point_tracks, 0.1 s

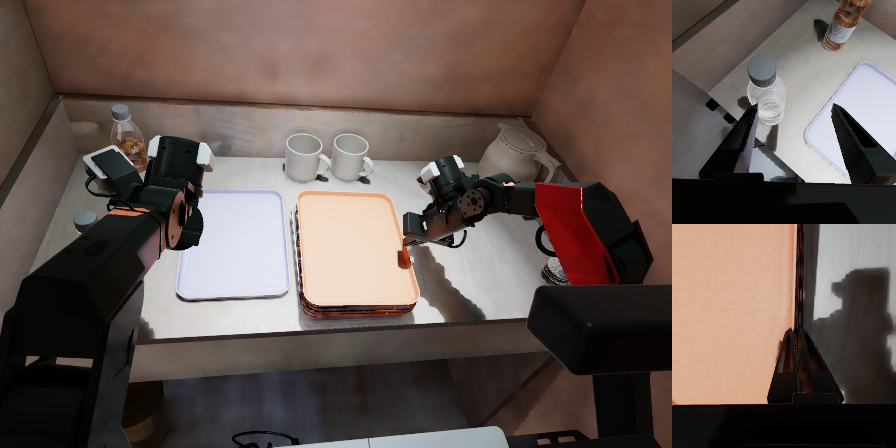R 148 35 883, -43 34 84, 90 22 37, 2. L -306 -1 622, -68 1 73, 64 -48 60, 69. Camera 719, 14 -69 -71
0: (445.0, 220.7, 0.783)
1: (403.3, 240.0, 0.879)
2: (412.3, 242.2, 0.887)
10: (156.3, 222.8, 0.534)
11: (153.1, 209.4, 0.649)
12: (95.6, 238.8, 0.596)

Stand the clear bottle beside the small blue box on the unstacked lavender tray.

0: (445.0, 220.7, 0.783)
1: (403.7, 240.1, 0.880)
2: (411.9, 242.1, 0.887)
10: (138.6, 223.1, 0.516)
11: (131.6, 206.7, 0.626)
12: (71.6, 239.8, 0.570)
